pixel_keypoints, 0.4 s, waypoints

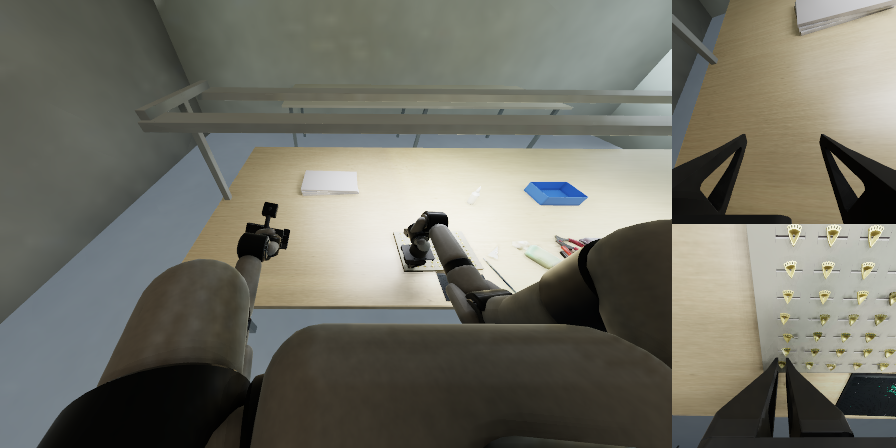R 286 159 766, -1 68 73, 100 -1 3, 8. L -231 35 711, -13 -8 99, 97 18 14, 89. Base. Camera 679, 1 -70 -72

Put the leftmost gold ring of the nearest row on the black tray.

R584532489571561490575560490 L428522500449519499421511501 B500500500
